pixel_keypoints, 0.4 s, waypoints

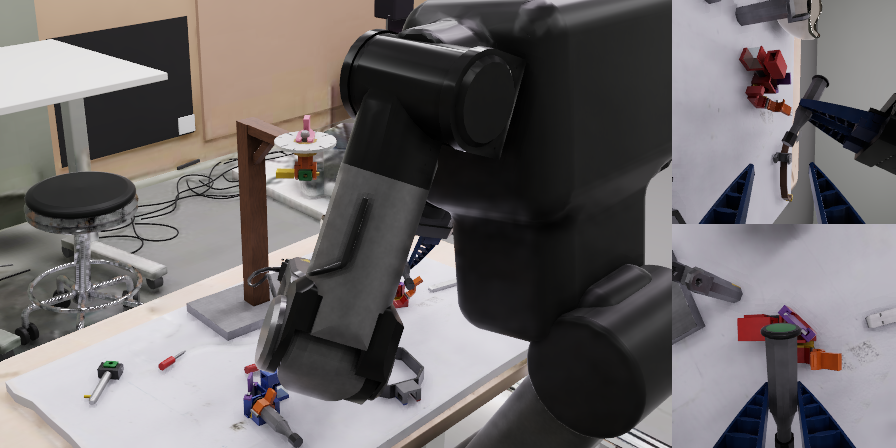R 115 68 1557, -29 77 57, 94 12 33, 20. L 59 102 1442, 36 -1 93, 23 -97 -10, 39. Camera 768, 0 -92 -40

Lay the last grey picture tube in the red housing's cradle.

R581480506562571502574571497 L510605500541572500533621500
